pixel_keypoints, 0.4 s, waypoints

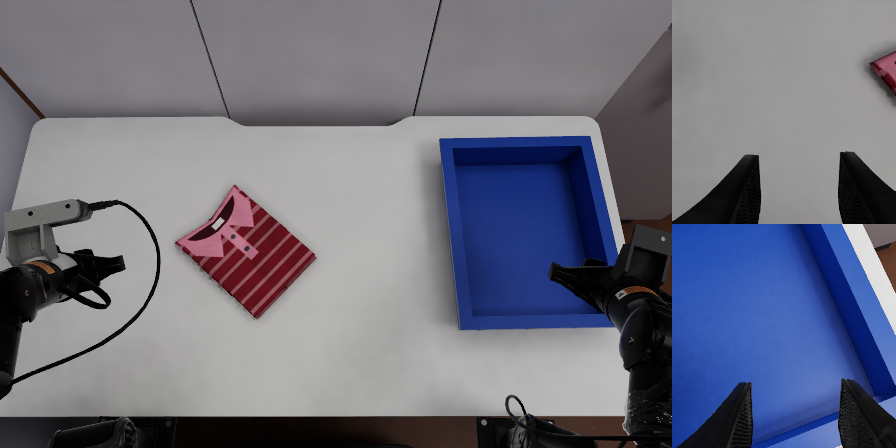R 370 66 740, 19 -23 95, 95 29 -12, 34. L -369 63 761, -9 -7 99, 98 -21 8, 34. Camera 951, 0 -38 -93

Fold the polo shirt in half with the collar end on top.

R790617500741561501782580500 L207589500264557500223571498
